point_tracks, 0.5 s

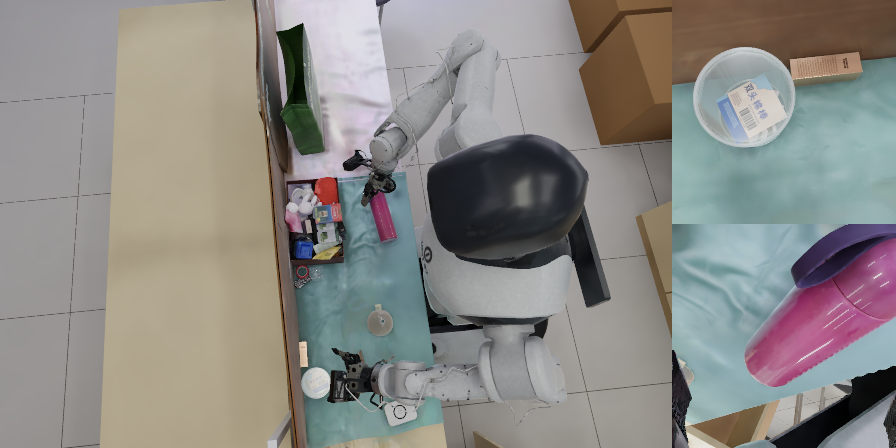R 127 -91 1457, -13 57 81, 68 -54 49, 101. L -13 427 1229, -82 12 56, 4 -96 26, 120. Camera 1489, 0 -27 -96
0: (381.5, 173.1, 1.359)
1: (362.0, 206.2, 1.427)
2: (385.0, 187.8, 1.486)
10: (367.8, 378.1, 1.162)
11: (332.3, 348.9, 1.247)
12: (330.2, 401.0, 1.211)

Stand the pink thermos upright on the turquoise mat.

0: (392.4, 193.7, 1.355)
1: (367.5, 217.9, 1.441)
2: (398.0, 206.7, 1.479)
